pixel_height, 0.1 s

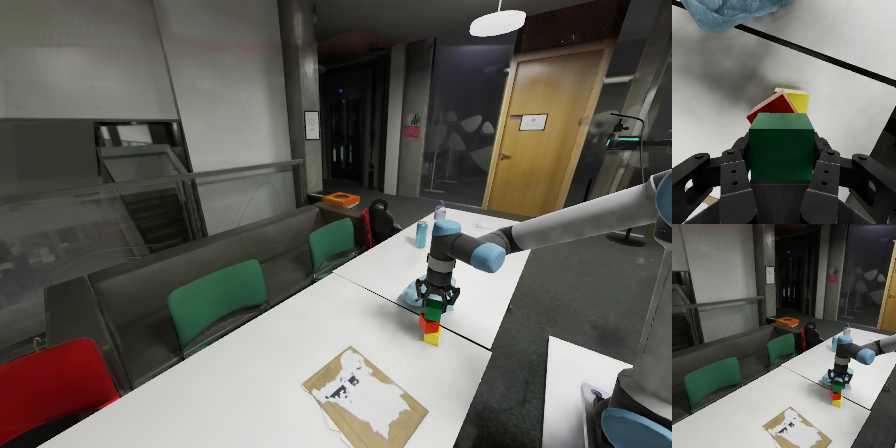R 321 569 683, 0 100 0, 91 0 -41, 47. Camera 720, -1 36 93, 100 2 0

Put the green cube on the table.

R435303166500500500460
